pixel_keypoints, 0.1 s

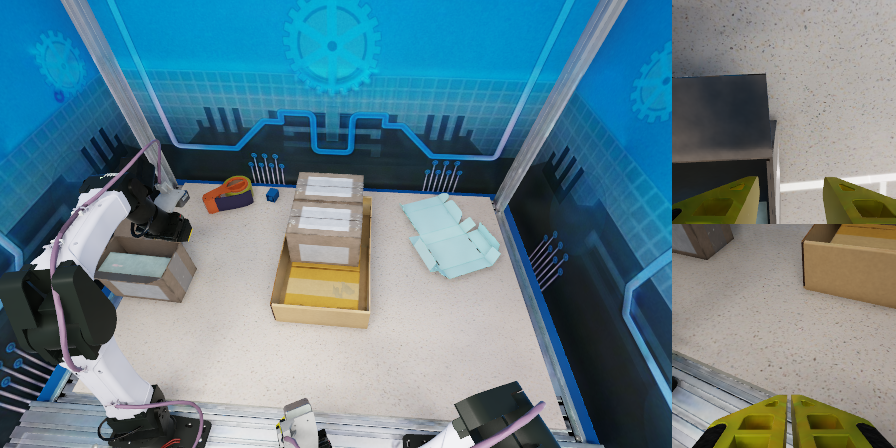R -83 357 591, -37 -32 87, 93 -20 32, 2. L -401 28 821, 8 38 92, 99 10 -13, 32. Camera 818, 0 -65 -76

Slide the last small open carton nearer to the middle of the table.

R480873512459786512467781507 L312494500348528497328525495
